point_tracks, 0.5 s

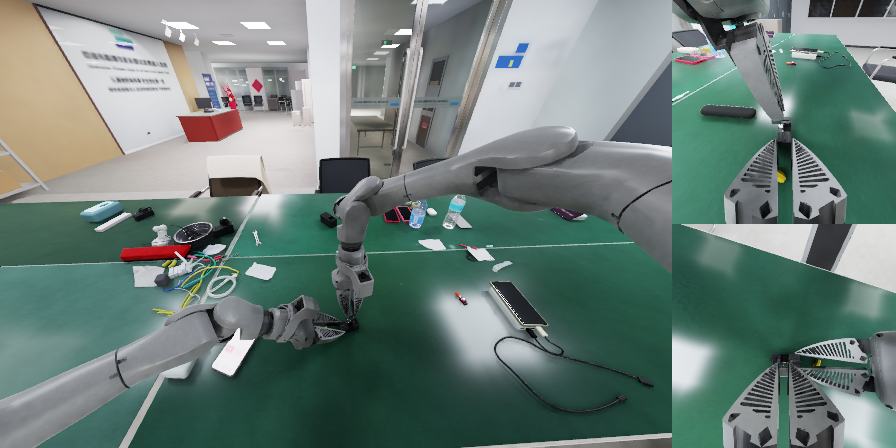R 46 279 602, 2 92 40, -94 15 -29, 15. L 7 331 608, 73 37 57, 33 55 -77, 25. Base. Camera 647, -1 -81 -58
0: (350.9, 282.3, 0.554)
1: (355.6, 311.1, 0.607)
2: (345.5, 314.2, 0.597)
10: (307.4, 325.7, 0.539)
11: (340.7, 335.2, 0.591)
12: (336.0, 321.6, 0.625)
base: (0.000, 0.000, 0.000)

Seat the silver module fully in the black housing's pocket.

0: (359.0, 289.2, 0.545)
1: (357.1, 319.8, 0.593)
2: (348.5, 321.7, 0.583)
10: (307.4, 325.7, 0.539)
11: (340.3, 334.4, 0.593)
12: (336.2, 322.4, 0.623)
